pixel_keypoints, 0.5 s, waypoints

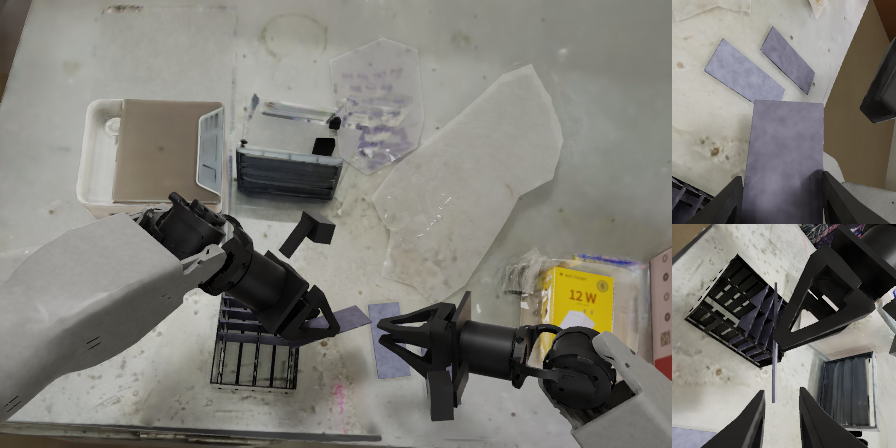R 62 128 704, -90 -8 42, -10 -91 -39, 21. L -19 119 736, 65 50 58, 48 33 -82, 47. Camera 840, 13 -39 -91

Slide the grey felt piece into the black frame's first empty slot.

R654693503553686502550647506 L417576497491647522484635472
